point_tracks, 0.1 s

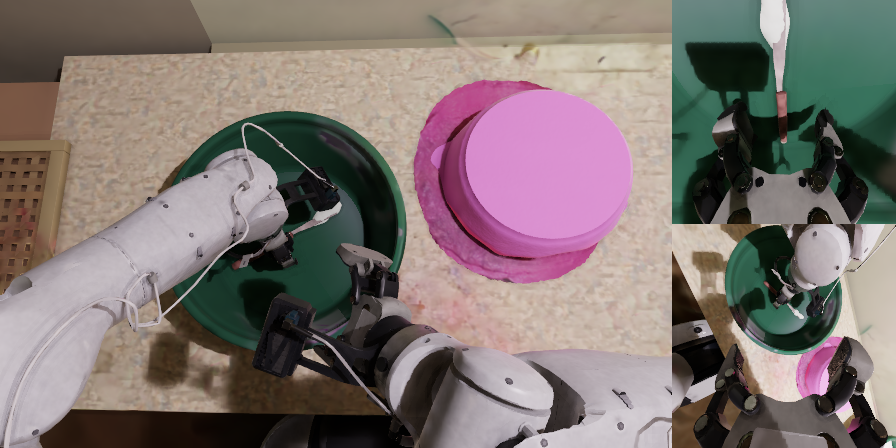R -2 83 574, -46 -27 84, 31 -94 -13, 120. L -101 29 853, 6 26 96, 49 83 -25, 83. Camera 854, -6 -25 -97
0: (392.5, 345.3, 0.473)
1: (316.0, 350.3, 0.583)
2: (353.7, 239.4, 0.565)
10: (263.5, 222.5, 0.738)
11: (291.6, 266.0, 0.840)
12: (264.0, 215.8, 0.867)

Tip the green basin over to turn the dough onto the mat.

0: (392.5, 345.5, 0.473)
1: (316.1, 350.4, 0.583)
2: (354.0, 239.2, 0.564)
10: (259.2, 216.3, 0.706)
11: (290.5, 265.4, 0.808)
12: (258.8, 206.5, 0.837)
